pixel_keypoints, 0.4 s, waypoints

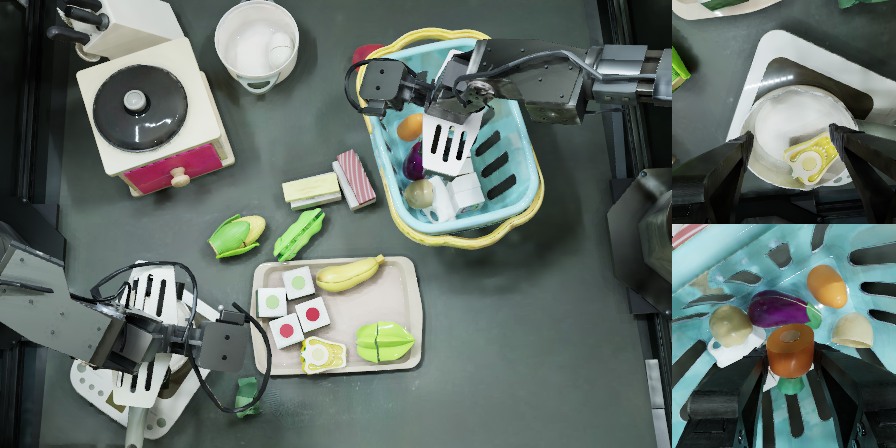R 131 -106 859, -10 20 97, 26 -94 22, 30. L -206 129 796, 3 16 99, -11 98 -15, 59. Camera 891, -1 -23 -97

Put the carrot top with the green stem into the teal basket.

R624341523600402524604381516 L297661500
